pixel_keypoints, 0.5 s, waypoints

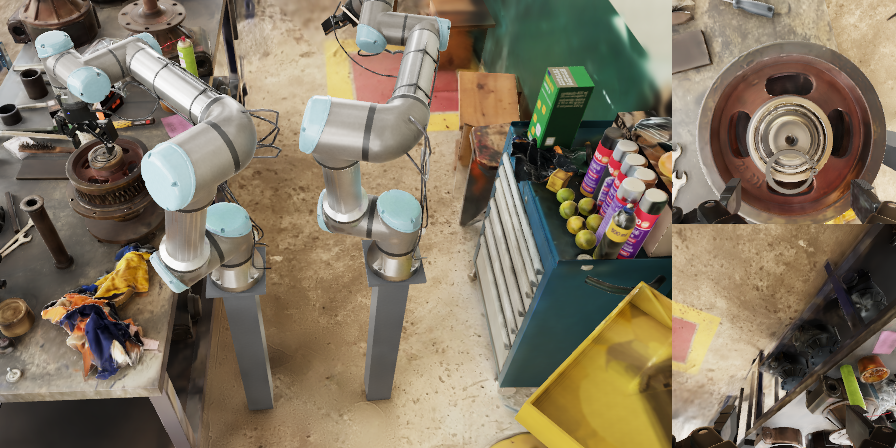R 8 -561 1688, -38 5 92, -85 38 -37, 88. L -622 -192 1525, -1 66 75, 97 18 -15, 88. Camera 1317, 1 -67 -74

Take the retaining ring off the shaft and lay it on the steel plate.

R520184500 L249350518282409517245399518
